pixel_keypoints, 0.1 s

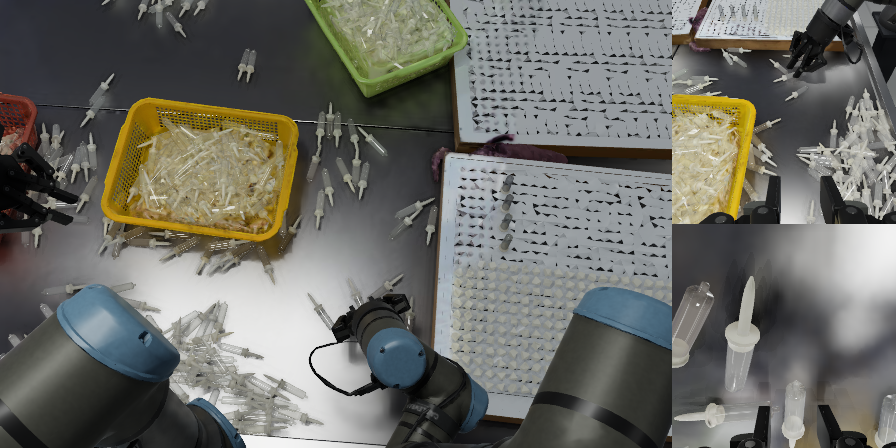R 49 148 1308, -12 -10 99, -91 42 -7, 33. L -391 -23 1066, 72 35 60, -8 90 -43, 29. Camera 1273, 0 -43 -90

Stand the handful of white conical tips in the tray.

R539652507533625505523632507 L150429500228502499235452501
